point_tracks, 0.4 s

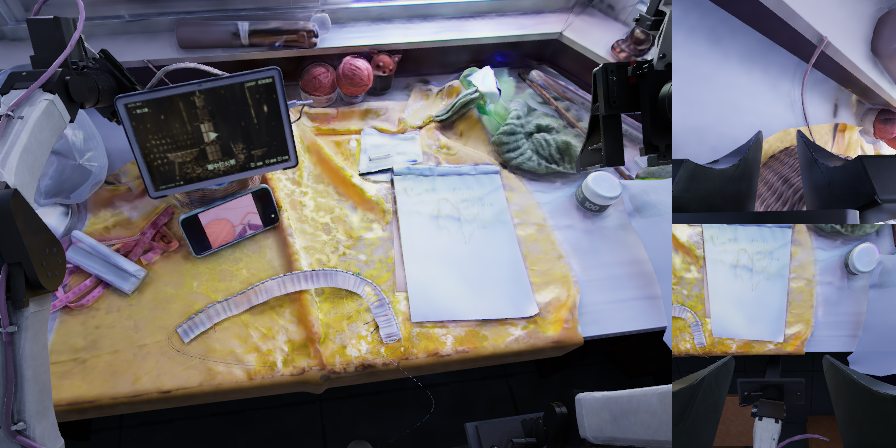R 326 -77 512, -9 -1 100, 99 -8 9, 87. L -363 -232 842, 9 -32 94, 73 -62 -28, 33. Camera 711, 2 -49 -87
0: (718.6, 137.3, 0.392)
1: (575.7, 160.0, 0.507)
2: (662.7, 153.7, 0.516)
10: (107.8, 105.9, 0.729)
11: (153.0, 91.7, 0.835)
12: (135.8, 111.4, 0.850)

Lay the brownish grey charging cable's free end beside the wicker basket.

0: (718.6, 137.2, 0.392)
1: (575.7, 159.9, 0.507)
2: (662.7, 153.6, 0.516)
10: (99.1, 96.8, 0.704)
11: (147.7, 81.6, 0.807)
12: (127.9, 99.5, 0.823)
